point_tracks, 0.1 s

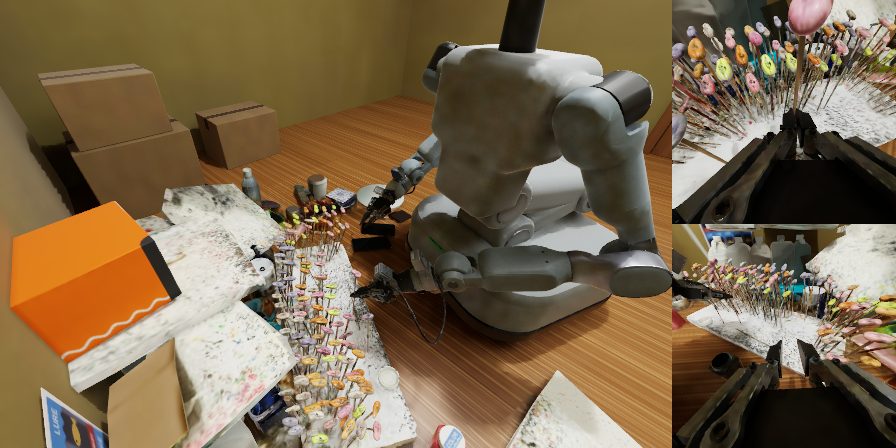R 105 1 1107, -67 72 -20, -67 -47 57, 22. L 52 215 884, -88 32 36, 11 -60 79, 3. Camera 890, 0 -79 -61
0: (384.0, 202.0, 1.130)
1: (367.9, 227.0, 1.095)
2: (359.8, 221.7, 1.119)
10: (390.7, 285.6, 0.841)
11: (353.4, 292.2, 0.893)
12: (352.9, 298.2, 0.875)

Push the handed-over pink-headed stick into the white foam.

0: (381.4, 204.6, 1.187)
1: (362.9, 226.3, 1.154)
2: (356.3, 220.9, 1.181)
10: (391.3, 286.1, 0.842)
11: (354.0, 293.3, 0.892)
12: (353.6, 298.6, 0.877)
